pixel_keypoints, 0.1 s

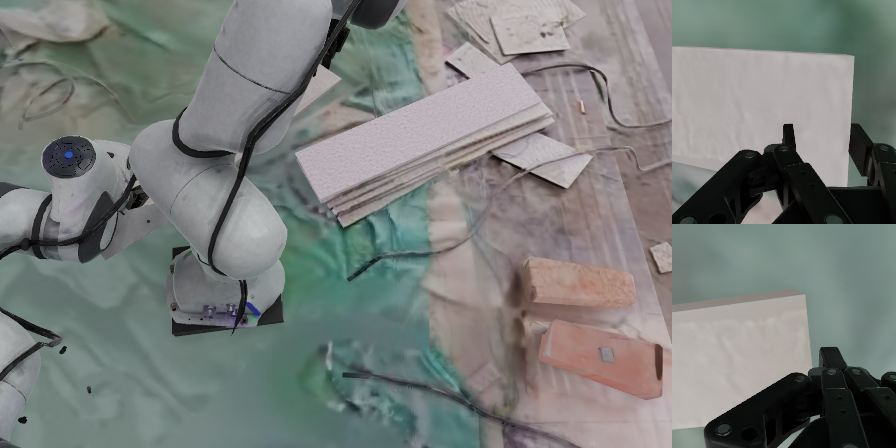R -427 -16 1017, -16 22 96, -80 54 -26, 0. L -40 -369 1175, -22 61 76, 66 -48 58, 43. Camera 927, 0 -43 -90

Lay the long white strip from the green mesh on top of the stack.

R284466510305485510293495508 L489198495486264492469273495
